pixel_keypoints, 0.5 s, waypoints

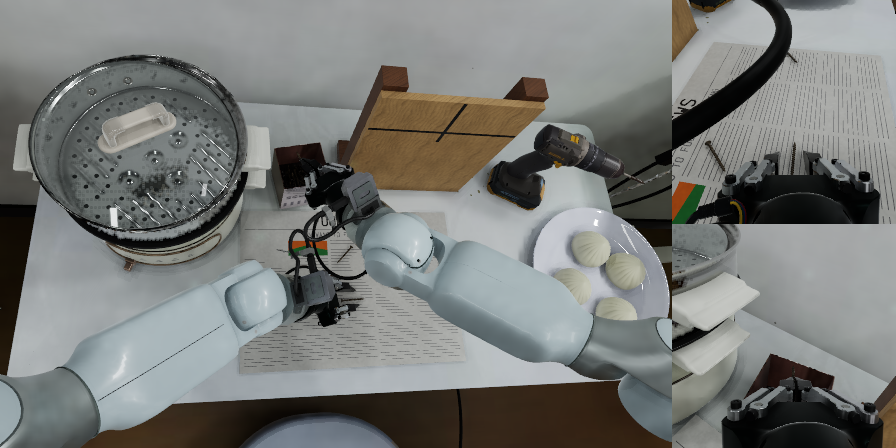R -59 -112 844, -49 -50 71, 84 -50 22, 5. L 33 138 877, 51 14 85, 24 93 -29, 29. Camera 864, 18 -33 -92

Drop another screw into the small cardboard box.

R500451500456416496479397503 L483612501517619507515604497
